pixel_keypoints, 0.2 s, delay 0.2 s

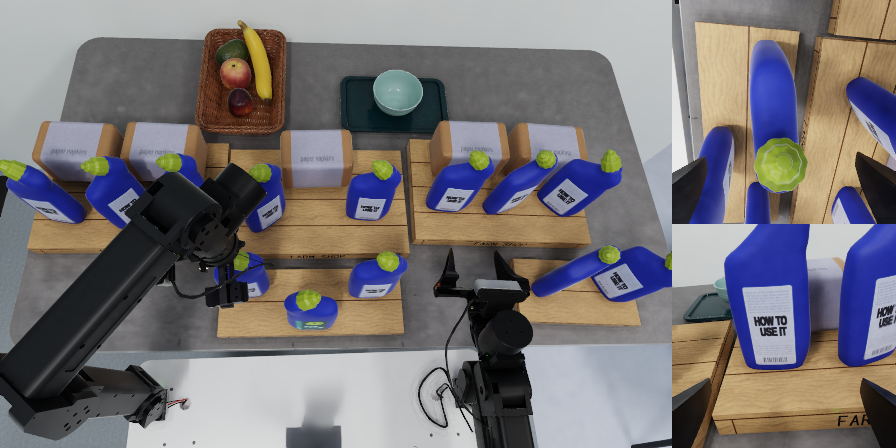R 263 63 853, -2 -84 55, 99 6 13, 88. L -163 55 722, 1 27 96, -12 -96 27, 87. Camera 932, 6 -37 -93

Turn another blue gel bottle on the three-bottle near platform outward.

L396527582404541556405587569
